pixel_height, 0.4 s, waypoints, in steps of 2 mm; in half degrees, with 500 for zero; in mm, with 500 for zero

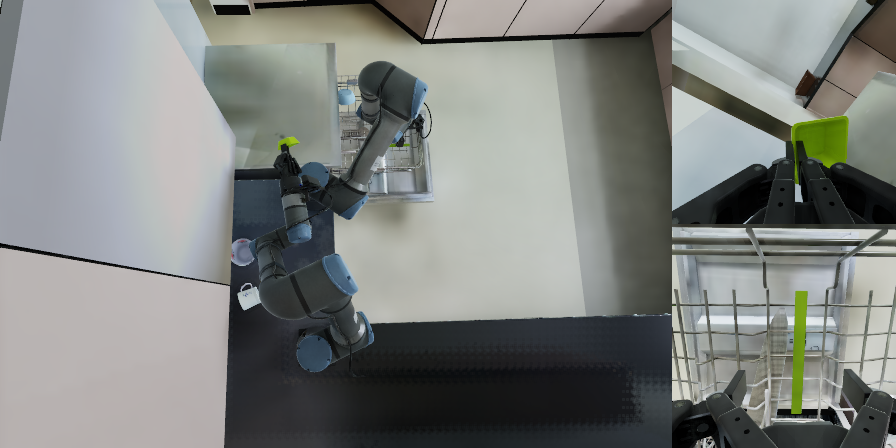R 302 1845 811, -3 100 -1, 7 -1 -100, 87. L -172 1252 510, -18 2 98, 49 87 7, 4. Camera 2418, 0 98 20, 100 0 0

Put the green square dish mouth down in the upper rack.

R380113346491476519500 L285148583500500500496
